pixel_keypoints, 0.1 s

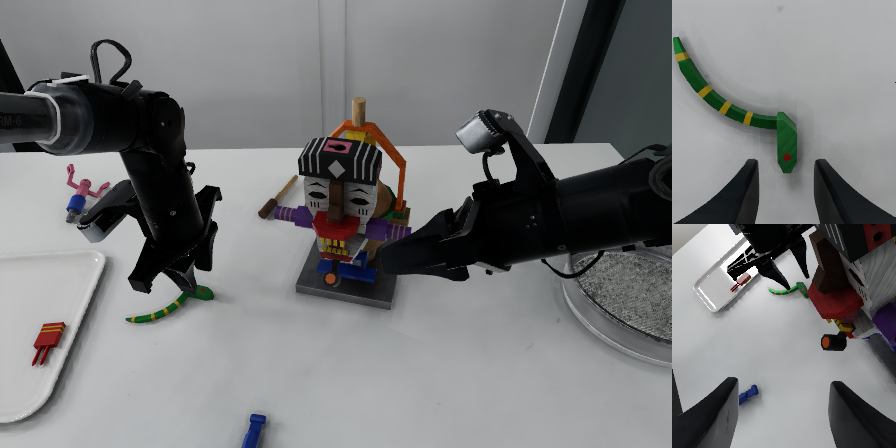R 66 24 413, -81 25 53, 52 -13 84, 47. L -180 63 584, 4 74 67, 30 -65 70, 30. Camera 470, -1 -76 -65

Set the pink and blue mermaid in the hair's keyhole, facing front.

R713488500556551495587530504 L338486523372569517354608524
